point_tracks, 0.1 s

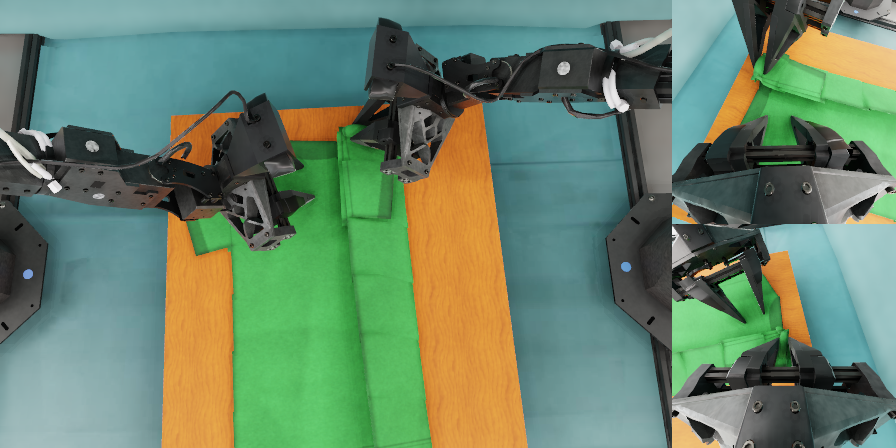R 32 -116 729, -68 13 72, 12 -95 28, 11. L -46 -53 736, 67 -5 74, 36 90 -26, 38. Camera 781, -1 -28 -96
0: (440.5, 104.2, 0.643)
1: (360.8, 142.2, 0.725)
2: (363.5, 119.2, 0.734)
10: (220.9, 181.0, 0.647)
11: (307.0, 202.2, 0.728)
12: (291.2, 161.2, 0.743)

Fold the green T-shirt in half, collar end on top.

0: (437.2, 110.3, 0.650)
1: (358.5, 142.8, 0.733)
2: (360.3, 128.2, 0.738)
10: (222.4, 179.6, 0.647)
11: (308.3, 200.4, 0.728)
12: (292.3, 158.9, 0.743)
